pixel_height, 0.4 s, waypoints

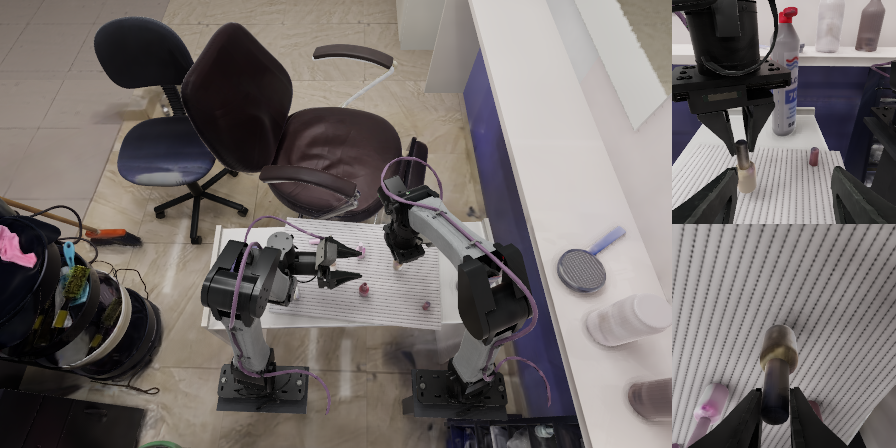R 143 869 379, 1 100 -2, 33 -2 -94, 14. L 31 817 332, 100 1 -3, -3 -2 -100, 51. Camera 974, -2 88 48, 100 2 0

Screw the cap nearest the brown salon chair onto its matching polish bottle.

R397258085501500501486 L356264160501500500501
